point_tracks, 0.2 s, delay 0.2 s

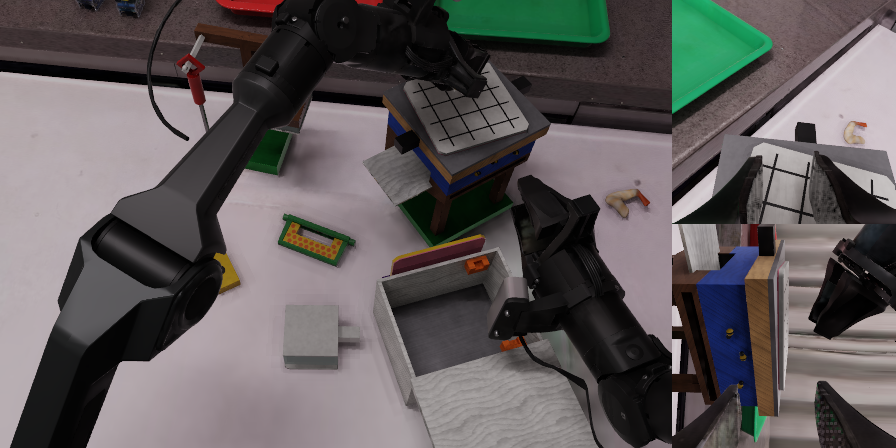R 191 -23 673, -33 -76 56, -2 -59 -81, 39. L 144 -182 720, 74 -6 66, 54 64 -55, 26. Camera 752, 0 -51 -86
0: (589.0, 299.0, 0.606)
1: (519.0, 218.6, 0.697)
2: (531.0, 182.6, 0.649)
10: (392.8, 41.9, 0.640)
11: (483.1, 66.4, 0.707)
12: (455.6, 45.4, 0.732)

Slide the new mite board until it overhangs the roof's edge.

0: (590.4, 299.0, 0.607)
1: (520.8, 219.0, 0.699)
2: (533.2, 182.3, 0.650)
10: (393.0, 47.5, 0.647)
11: (481.4, 74.0, 0.715)
12: (453.6, 52.8, 0.741)
